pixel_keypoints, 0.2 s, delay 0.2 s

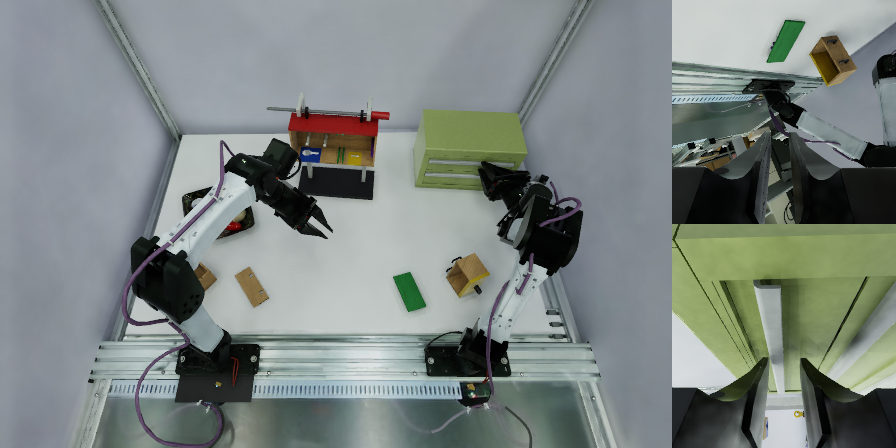R 434 -161 1054, -18 -83 52, 0 53 85, 27. L -27 13 846, 59 43 68, 61 -79 -2, 17. Camera 951, -1 -51 -86

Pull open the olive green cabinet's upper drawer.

R666462501650409511647415489 L454473500492501500485516500
